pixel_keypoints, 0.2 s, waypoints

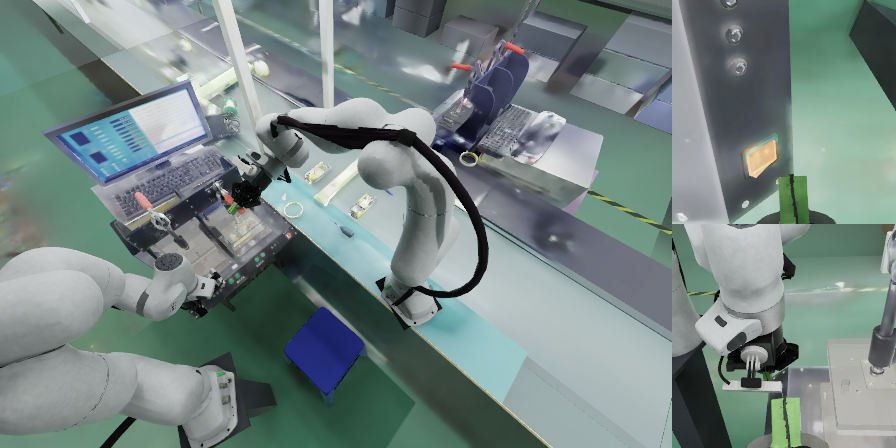R -347 -47 912, -62 78 -14, -76 -54 35, 0. L -509 324 1015, -13 64 76, 74 57 -36, 0. Camera 1035, 0 -53 -85

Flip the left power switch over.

R422440524401482525395475528 L355606509364628510363626506
